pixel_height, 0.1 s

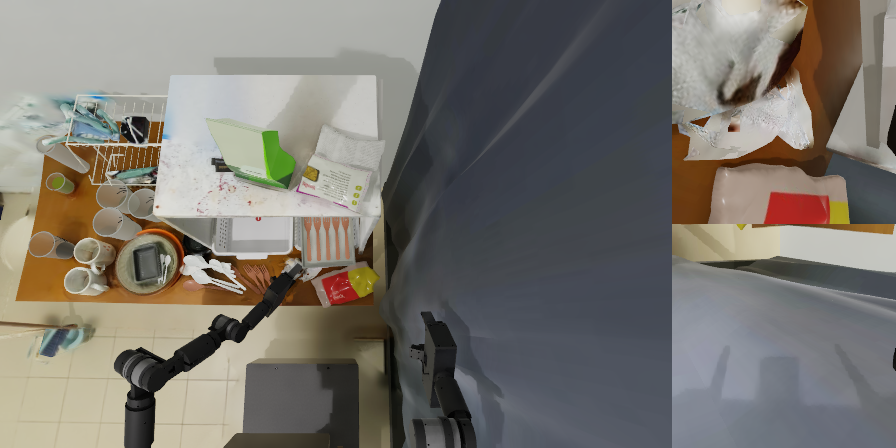R 221 975 -25, -1 83 56, -2 -56 83, 86. L -150 1397 165, 50 55 67, 34 -83 44, 86. Camera 1458, 0 97 25, 100 0 0

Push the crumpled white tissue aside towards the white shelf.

R427333484500500500500 L296272055499501501500
